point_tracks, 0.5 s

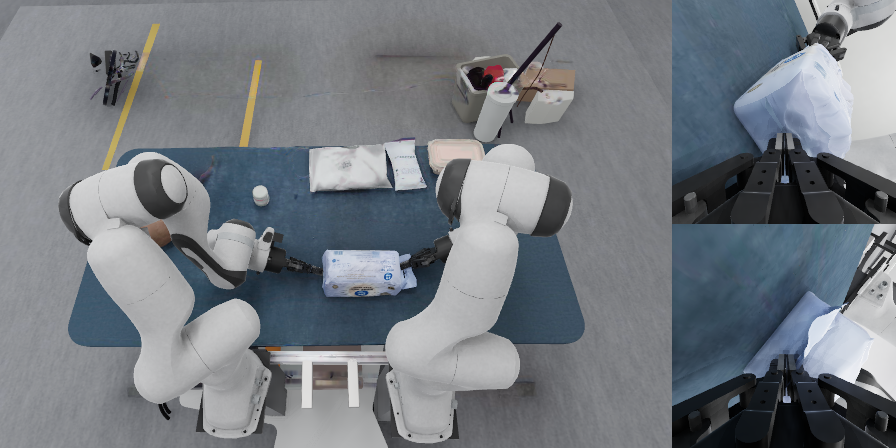R 208 126 1208, -88 39 25, -19 19 -96, 1. L -57 141 1201, 94 27 22, 24 -1 -97, 1. Camera 1160, -1 -48 -88
0: (442.3, 250.6, 1.178)
1: (404.7, 264.5, 1.218)
2: (404.5, 266.6, 1.198)
10: (278.6, 260.8, 1.174)
11: (317.9, 271.1, 1.190)
12: (316.5, 270.4, 1.211)

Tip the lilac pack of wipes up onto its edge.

0: (441.2, 250.4, 1.156)
1: (402.7, 263.1, 1.200)
2: (402.7, 266.2, 1.181)
10: (280.2, 258.3, 1.159)
11: (319.7, 268.8, 1.179)
12: (318.6, 266.9, 1.198)
